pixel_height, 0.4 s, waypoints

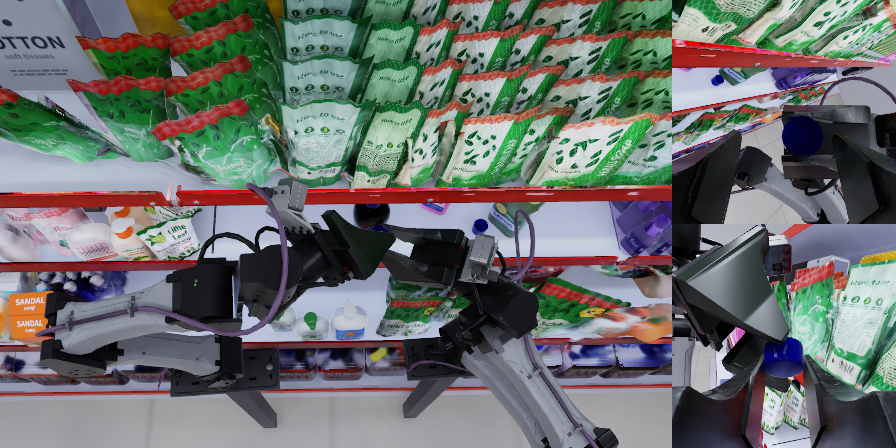R 66 772 332, -77 -61 19, 34 -14 93, 30. L 46 771 333, 67 16 73, 55 -76 -34, 74. Camera 1178, 0 91 42, 100 0 0

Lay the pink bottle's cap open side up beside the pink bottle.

R384237405500502502470 L376234402496500503501
